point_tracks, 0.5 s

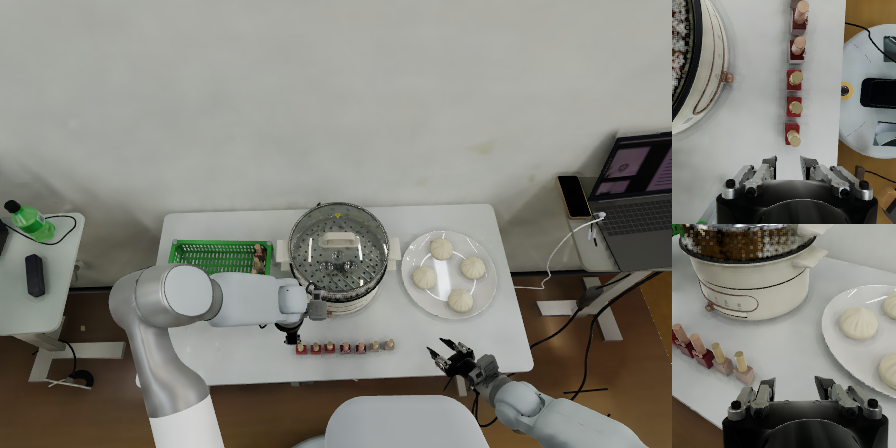R 281 339 1210, -40 -21 89, 84 -46 27, 44. L -116 318 1215, -2 49 87, 5 87 -49, 29. Camera 1348, 1 -49 -87
0: (464.8, 366.6, 1.104)
1: (427.2, 351.0, 1.202)
2: (445.0, 338.8, 1.219)
10: (291.6, 325.0, 1.110)
11: (294.8, 345.9, 1.203)
12: (294.7, 328.7, 1.227)

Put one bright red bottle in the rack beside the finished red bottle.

0: (464.8, 366.6, 1.104)
1: (427.1, 351.0, 1.202)
2: (445.0, 338.7, 1.219)
10: (296.6, 329.3, 1.119)
11: (299.4, 349.8, 1.212)
12: (299.2, 332.7, 1.236)
